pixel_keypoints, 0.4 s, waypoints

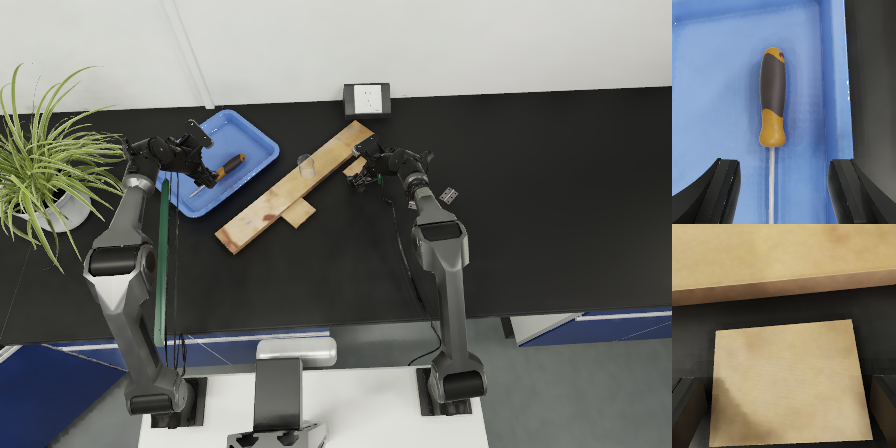R 78 -154 1159, -43 -6 90, 73 -61 31, 77. L -337 -149 1029, 21 -3 98, 70 70 -13, 46. Camera 968, 0 -47 -88

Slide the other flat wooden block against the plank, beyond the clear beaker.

R543418500509437496528411498 L342406500380428499361399500
